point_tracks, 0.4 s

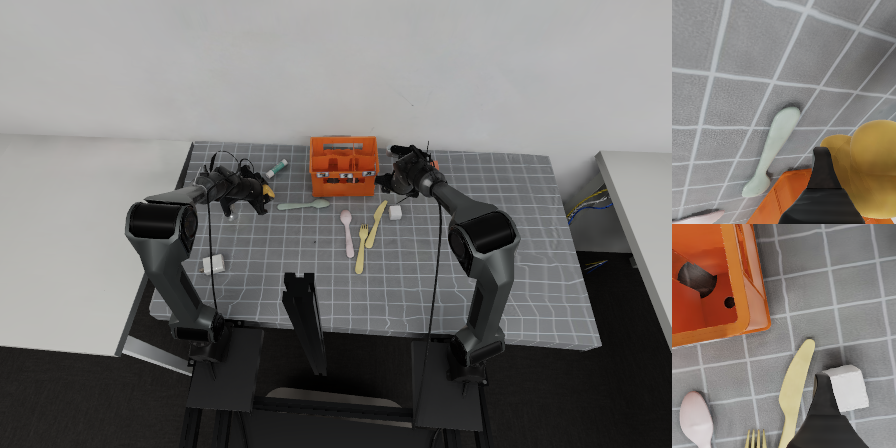R 174 -96 1011, 2 14 99, 98 18 -4, 46. L -202 -92 1045, 33 0 94, -38 -92 13, 37. Camera 941, 1 -49 -87
0: (405.5, 178.5, 0.892)
1: (386.4, 187.9, 1.012)
2: (409.7, 192.0, 1.009)
10: (242.9, 188.5, 0.932)
11: (263.1, 183.3, 1.049)
12: (270.1, 201.2, 1.042)

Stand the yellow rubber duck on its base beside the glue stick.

0: (383.2, 197.7, 0.895)
1: (370.6, 205.5, 1.017)
2: (393.1, 211.8, 1.008)
10: (237.2, 199.2, 0.922)
11: (256.0, 196.0, 1.039)
12: (257.3, 202.9, 1.040)
